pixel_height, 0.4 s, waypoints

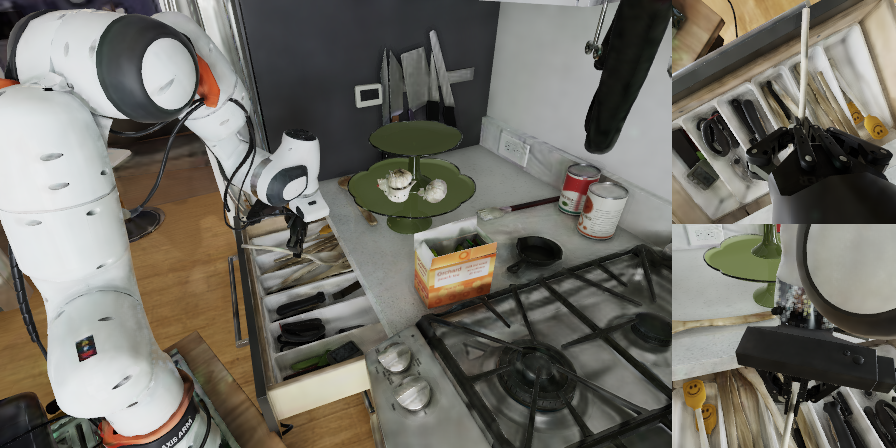R -170 620 791, -19 98 9, 21 -5 98, 12. Camera 584, -6 56 82, 99 11 0

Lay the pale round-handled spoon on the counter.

R287222036501553487488
